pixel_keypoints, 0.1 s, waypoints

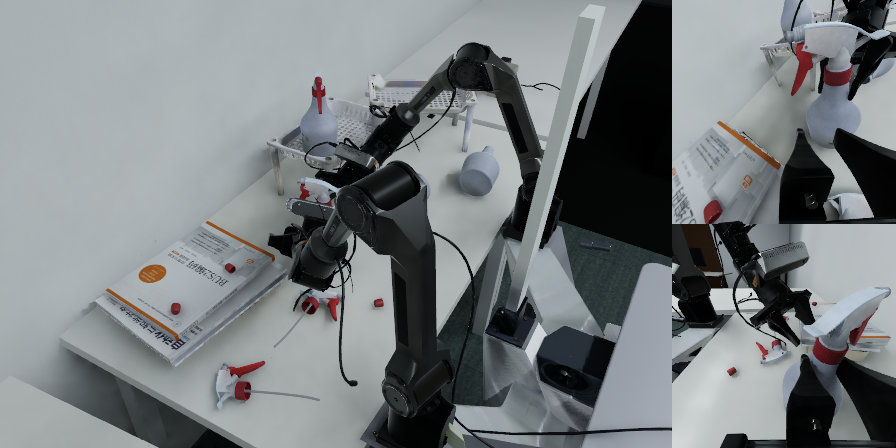R -19 -27 1183, -55 70 -44, -82 -39 41, 33. L -60 27 1136, -13 -22 97, 96 23 18, 38. Camera 834, 0 -79 -62

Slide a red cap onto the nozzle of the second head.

R522421500494484508486478496 L463529492462520494436509488
